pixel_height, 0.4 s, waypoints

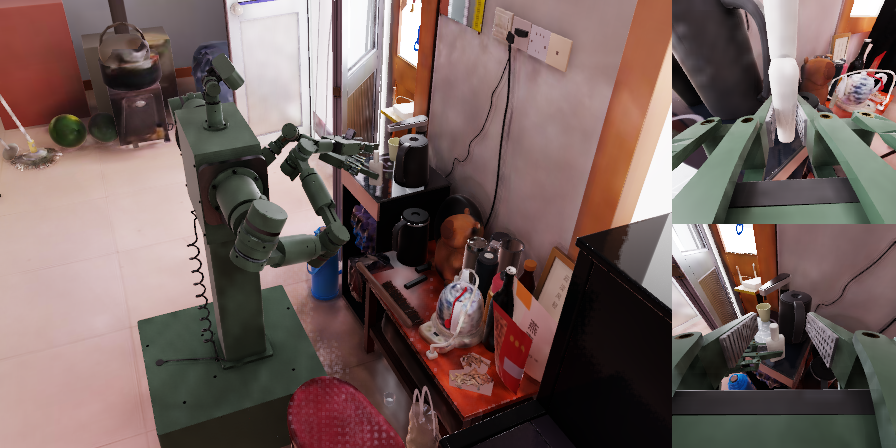R 111 922 1836, 58 34 74, 79 -1 -62, 59. L 146 1086 1916, 90 35 -26, -27 0 -96, 20. Camera 1385, 0 56 83, 100 0 0

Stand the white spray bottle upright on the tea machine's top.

R368144463500500500501 L375177283500500500480
